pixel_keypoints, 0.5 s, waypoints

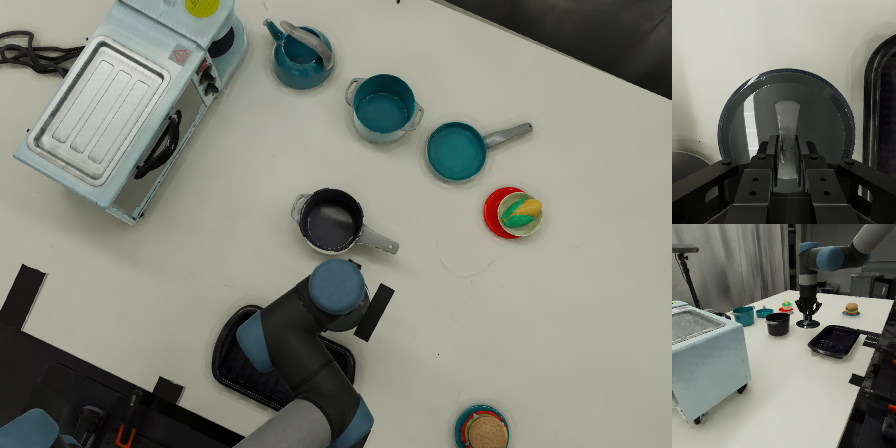R 2 131 1253, 0 17 99, -48 86 -15, 12. Camera 1332, 0 -16 -99

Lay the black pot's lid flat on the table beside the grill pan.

R501607533504606529499621530
